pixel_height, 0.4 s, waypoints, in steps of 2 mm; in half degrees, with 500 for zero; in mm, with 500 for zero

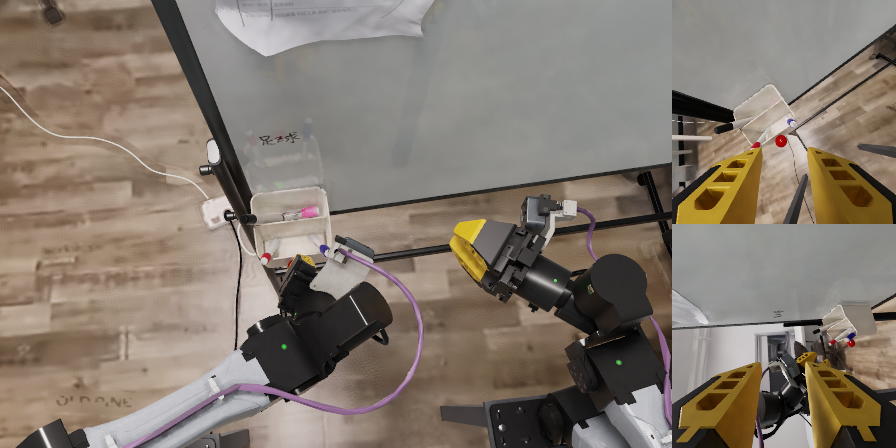R 158 727 201, -83 11 55, 8 99 -7, 40. L -19 835 182, 5 70 71, 87 32 -37, 40. Camera 1914, 0 96 29, 100 0 0

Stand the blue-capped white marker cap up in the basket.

R462237594500500500501 L320269548502499498501
